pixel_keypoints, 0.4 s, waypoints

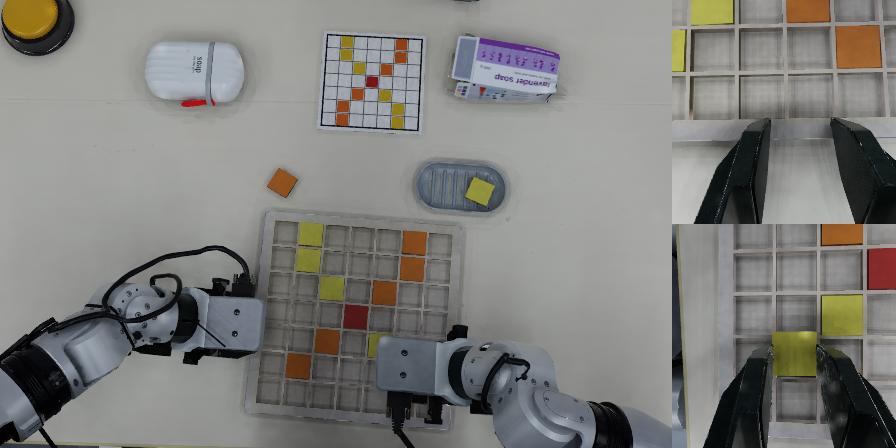R 72 160 816, -51 19 84, 8 -96 27, 24. L -89 114 842, 61 21 77, -10 98 -18, 34. Camera 864, -2 -18 -98

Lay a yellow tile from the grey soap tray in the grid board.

R643725504567758504570704502 L334640504414696505420622505
